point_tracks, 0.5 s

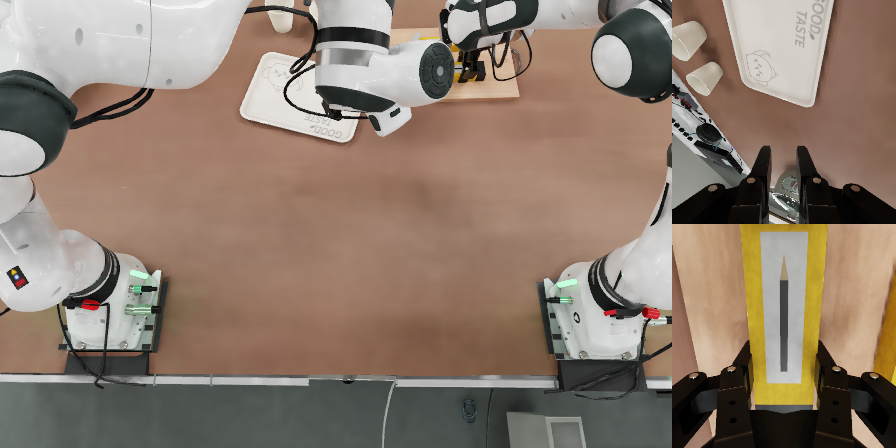R 334 -404 1214, 0 35 94, -3 -94 35, 45. L -22 -268 892, -44 -20 87, -25 96 10, 22. Camera 1028, -1 -35 -94
0: (474.8, 38.8, 1.102)
1: (463.5, 81.9, 1.203)
2: (460.4, 61.7, 1.226)
10: (353.9, 82.2, 0.787)
11: (322.0, 96.8, 0.894)
12: (327.3, 75.7, 0.890)

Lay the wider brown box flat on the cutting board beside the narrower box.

0: (474.7, 40.9, 1.107)
1: (464.0, 86.7, 1.205)
2: (459.9, 60.1, 1.235)
10: (353.9, 82.2, 0.788)
11: (322.0, 96.9, 0.895)
12: (327.4, 75.6, 0.891)
